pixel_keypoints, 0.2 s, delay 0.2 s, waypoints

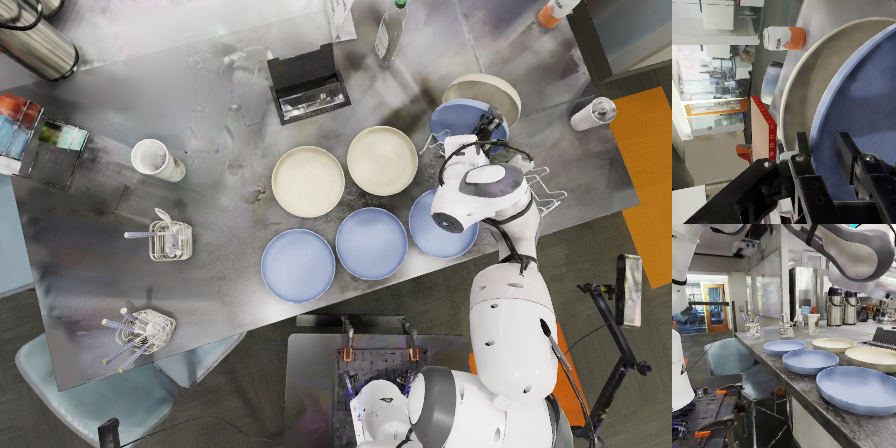R 378 -270 821, 45 -78 43, -21 37 90, 28. Camera 988, 6 -9 -99

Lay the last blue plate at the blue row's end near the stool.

R639378498656322506646338497
